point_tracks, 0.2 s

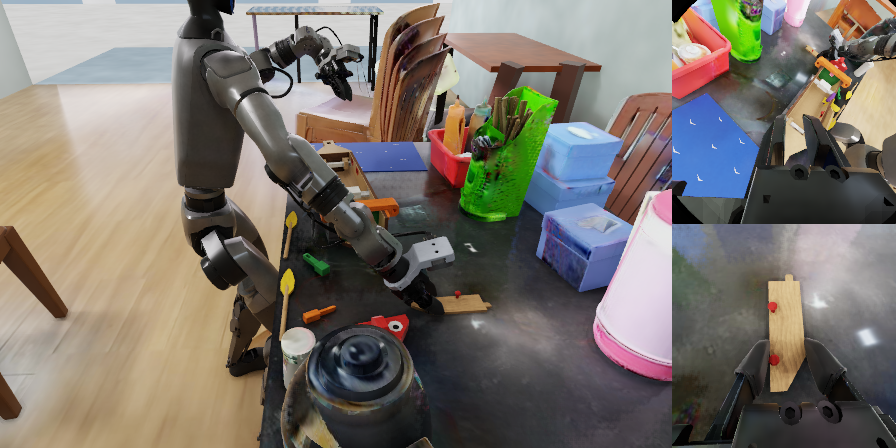R 175 136 731, 71 58 41, 6 53 -85, 38. L 25 -319 1049, 41 87 -28, -69 10 -72, 18. Camera 519, 0 -84 -54
0: (391.2, 265.2, 0.682)
1: (432.0, 291.0, 0.755)
2: (440.7, 313.9, 0.706)
10: (326.6, 60.5, 1.082)
11: (340.9, 95.9, 1.035)
12: (351.2, 97.7, 1.062)

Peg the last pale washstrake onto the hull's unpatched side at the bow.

0: (391.6, 260.0, 0.677)
1: (435.2, 293.7, 0.734)
2: (438.2, 301.5, 0.717)
